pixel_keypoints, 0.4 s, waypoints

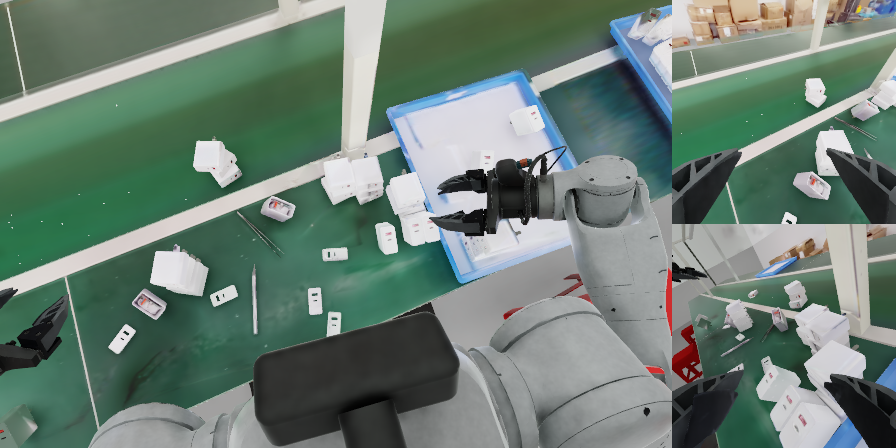R 193 -34 726, -91 4 41, 27 -70 67, 79. L -434 109 569, 12 -56 82, 99 11 -6, 79. Camera 823, 0 -31 -95

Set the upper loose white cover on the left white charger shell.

R588488498528552449518493460
